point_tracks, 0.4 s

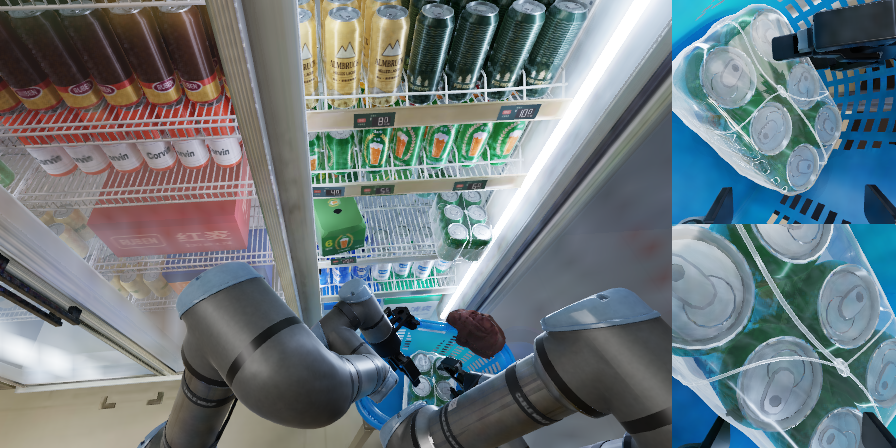R 326 454 1023, -32 26 91, -55 -84 4, 87. L 192 413 949, 48 82 32, 44 9 -89, 87. Camera 890, 0 -60 -80
0: (476.0, 386.6, 0.914)
1: (458.2, 395.4, 1.021)
2: (437.5, 364.0, 1.026)
10: (387.6, 345.4, 0.911)
11: (420.0, 386.6, 0.901)
12: (395.2, 367.7, 0.997)

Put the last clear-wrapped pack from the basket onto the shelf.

0: (475.8, 387.5, 0.918)
1: (457.0, 395.2, 1.026)
2: (436.1, 365.0, 1.026)
10: (386.2, 356.1, 0.925)
11: (417.8, 396.7, 0.916)
12: (394.0, 376.3, 1.012)
